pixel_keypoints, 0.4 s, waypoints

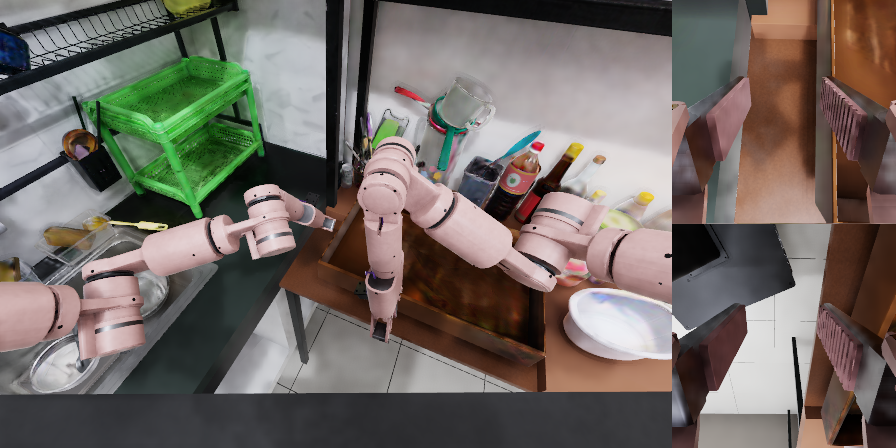R 102 198 572, 15 70 69, 38 -69 62, 47. L -45 -6 774, 21 11 97, 93 29 -24, 46. Base. Camera 711, 2 -66 -75

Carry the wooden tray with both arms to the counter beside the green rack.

R551601501548672504556630497 L469487499493501500473492498 B517491496
